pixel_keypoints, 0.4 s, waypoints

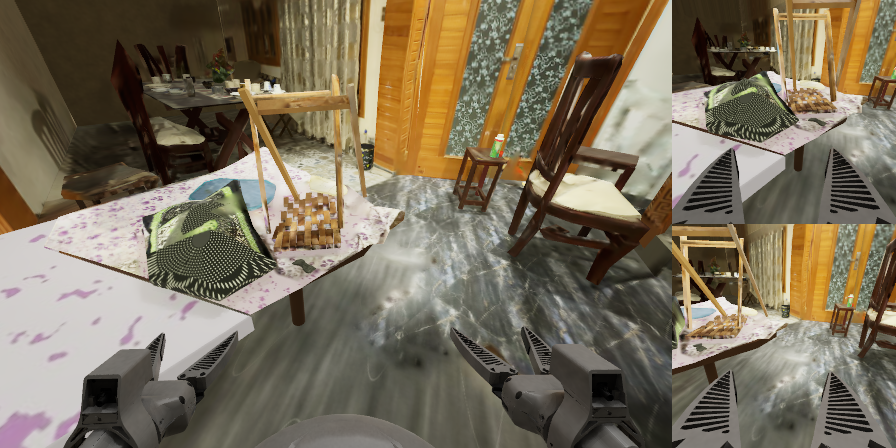R 279 199 492, -1 -23 97, 100 0 1, 119. L -248 208 489, -4 -21 98, 100 -1 4, 119. Base. Camera 620, 1 -84 -55

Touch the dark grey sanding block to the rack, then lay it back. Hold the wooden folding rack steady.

R701744500616664500688663500 L324753500 B519493517
